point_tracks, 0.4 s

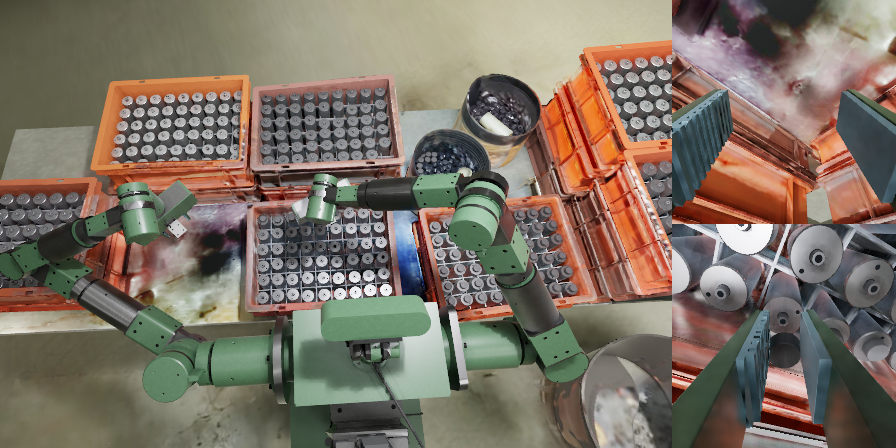R -42 -33 1075, -7 20 98, -88 44 -15, 17. L -401 1 953, -14 21 97, -69 68 -25, 59. Camera 1128, -1 -35 -94
0: (322.6, 201.5, 0.958)
1: (326.8, 209.6, 1.078)
2: (315.2, 215.3, 1.072)
10: (160.8, 213.1, 0.837)
11: (162.5, 235.3, 0.943)
12: (187.8, 213.8, 0.963)

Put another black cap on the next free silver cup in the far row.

0: (323.4, 205.4, 0.980)
1: (324.9, 214.0, 1.099)
2: (318.8, 217.1, 1.096)
10: (161.7, 212.7, 0.838)
11: (163.4, 235.0, 0.944)
12: (188.9, 213.5, 0.964)
